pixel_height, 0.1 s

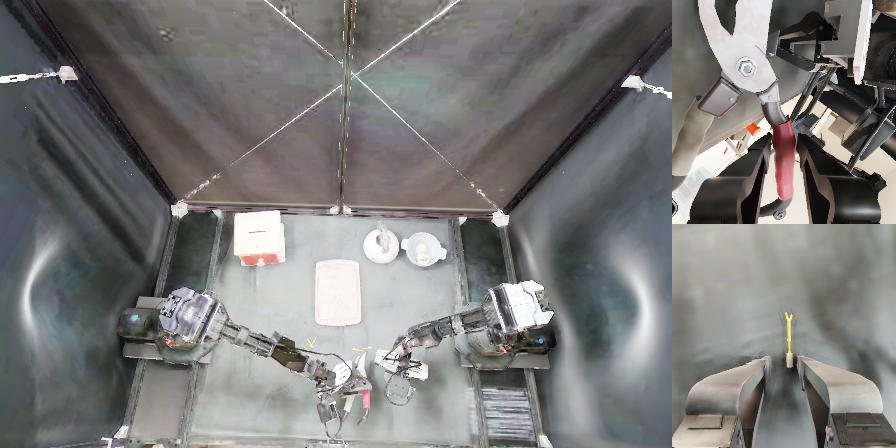R 192 1233 70, -15 87 -47, -96 -1 30, 20. L 100 1137 46, 82 49 -30, 57 -76 33, 19. Camera 1247, 2 90 44, 100 -2 0

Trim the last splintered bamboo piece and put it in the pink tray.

R391382013500500500495 L365389110500500500481
